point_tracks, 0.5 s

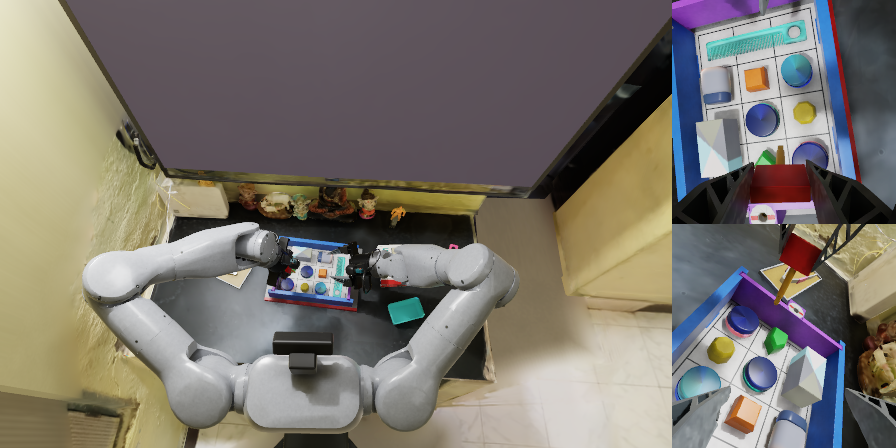R -14 128 1234, -84 5 55, -12 -99 -9, 68. L -144 135 1206, 27 33 90, -24 93 -27, 31. Camera 1285, 2 -48 -88
0: (365.5, 265.6, 1.168)
1: (333.3, 279.2, 1.238)
2: (329.8, 251.5, 1.230)
10: (272.0, 258.6, 1.098)
11: (286.2, 276.7, 1.200)
12: (290.8, 260.5, 1.213)

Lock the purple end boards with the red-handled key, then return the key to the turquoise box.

0: (365.9, 253.0, 1.190)
1: (336.6, 269.6, 1.264)
2: (329.5, 242.7, 1.250)
10: (266.8, 234.7, 1.131)
11: (270.5, 258.0, 1.227)
12: (273.0, 246.3, 1.246)
